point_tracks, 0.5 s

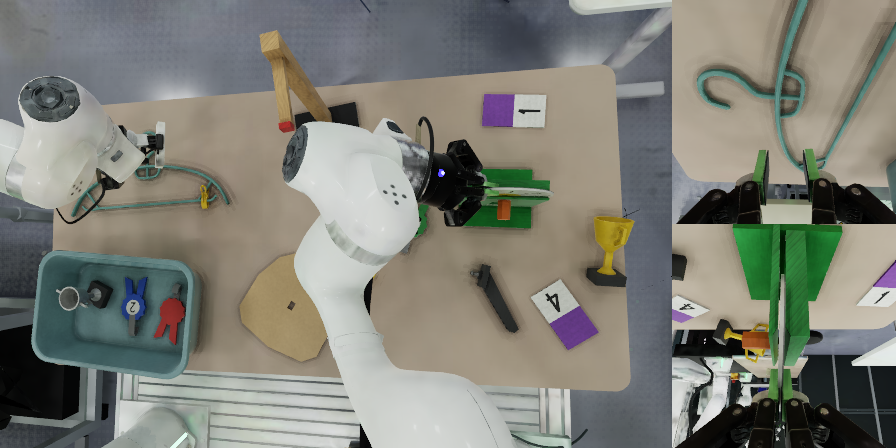R 239 -54 674, 83 8 55, 6 -100 5, 5. L -451 -121 893, -22 12 97, 16 98 -8, 33. Camera 860, -19 -6 -98
0: (434.7, 179.3, 0.607)
1: (488.3, 197.7, 0.673)
2: (488.9, 181.9, 0.674)
10: (100.7, 148.8, 0.777)
11: (120.2, 178.0, 0.891)
12: (117.1, 153.0, 0.895)

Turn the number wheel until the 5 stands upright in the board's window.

0: (434.7, 179.3, 0.608)
1: (488.3, 196.2, 0.673)
2: (488.8, 183.5, 0.674)
10: (93.8, 145.7, 0.782)
11: (113.3, 176.4, 0.894)
12: (109.4, 151.3, 0.899)
